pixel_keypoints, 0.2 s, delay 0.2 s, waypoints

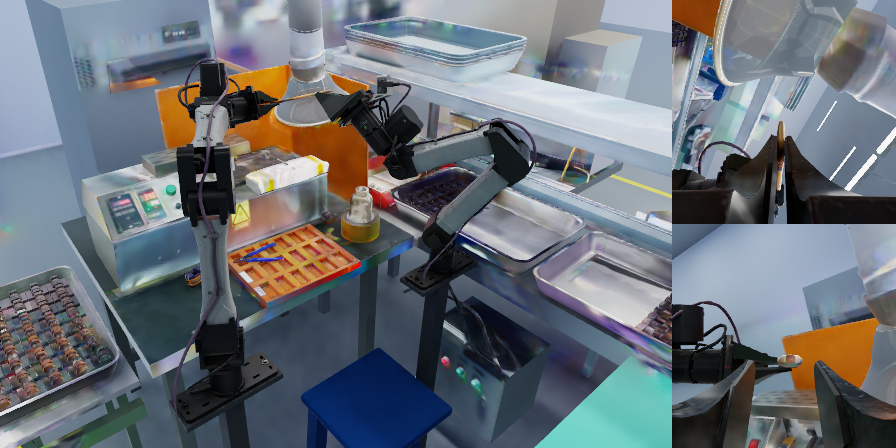R -25 -308 1255, -62 -78 3, 33 -23 91, 44. L -159 -301 1304, 48 -23 85, -19 -97 -16, 5. Camera 828, 0 -85 -52

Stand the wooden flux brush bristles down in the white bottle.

R520362499488303516491304484 L407322499436314500438325499
